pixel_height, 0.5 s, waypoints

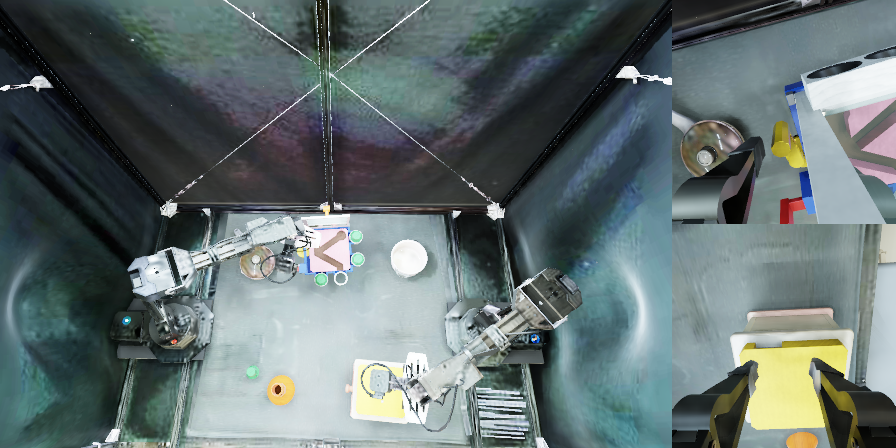R 181 1063 18, -5 100 0, -13 0 -99, 43. L -123 1063 444, -1 96 27, 97 8 -22, 31. Camera 1241, -1 91 41, 100 1 0

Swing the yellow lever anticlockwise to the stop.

R414394165499496494501 L298235180500499498499
